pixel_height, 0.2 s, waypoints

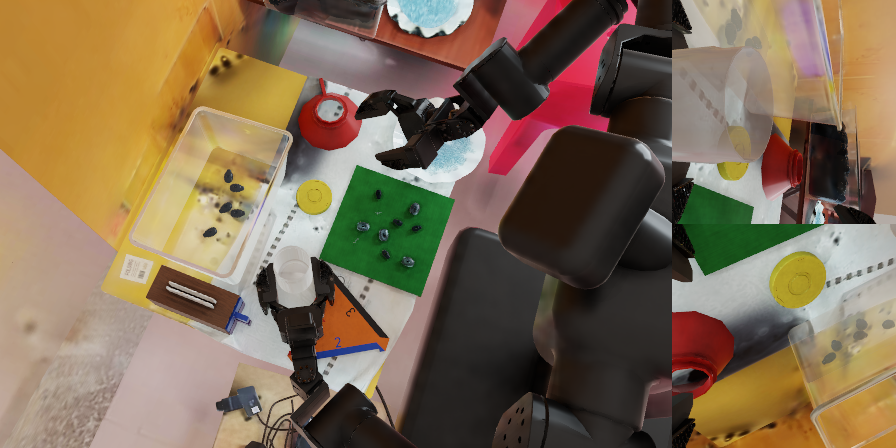R 52 1220 571, -76 64 10, -45 -64 62, 82. L -85 1277 339, -15 21 97, 99 0 15, 71. Camera 1317, 0 95 31, 100 0 0

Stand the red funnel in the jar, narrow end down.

R365131098490513509501 L292260040500500500458
